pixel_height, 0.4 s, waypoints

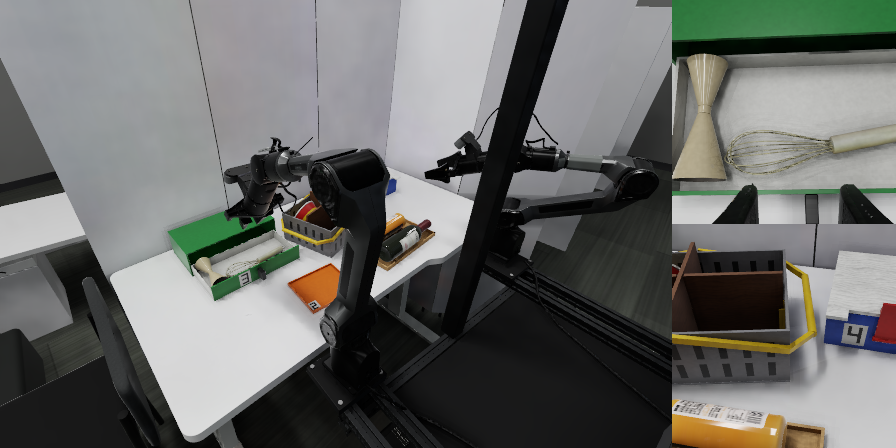R 301 414 945, -78 37 51, 55 2 83, 99. L -216 455 715, -38 83 40, 76 4 65, 31. Camera 662, 0 54 84, 100 0 0

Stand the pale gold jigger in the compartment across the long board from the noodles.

R436168248500500500501 L215257082453492497501
